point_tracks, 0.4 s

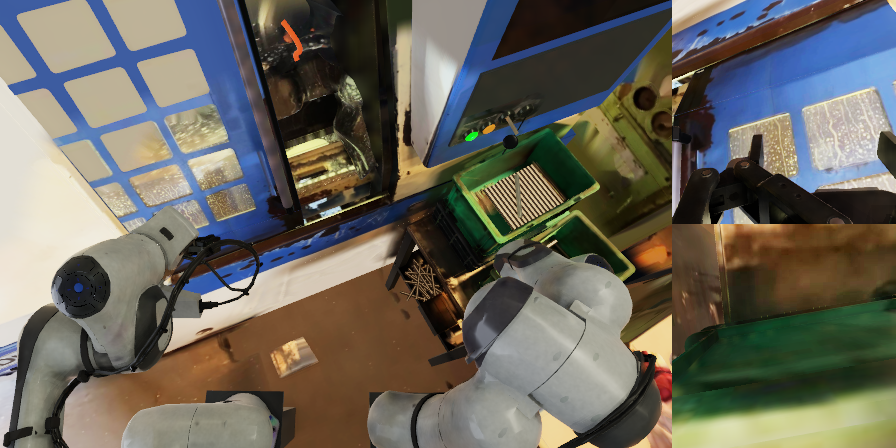R 476 216 1106, -10 38 92, -42 -85 31, 56. L -288 30 804, 2 -12 99, -100 -2 1, 88. Camera 1143, -1 -38 -93
0: (536.7, 294.1, 0.995)
1: (520.2, 316.8, 1.094)
2: (504.7, 291.2, 1.117)
10: (162.8, 250.9, 0.685)
11: (162.2, 238.7, 0.805)
12: (216.8, 239.9, 0.803)

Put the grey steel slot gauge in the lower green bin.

0: (537.8, 290.6, 1.010)
1: (517.5, 305.3, 1.116)
2: (510.3, 293.6, 1.127)
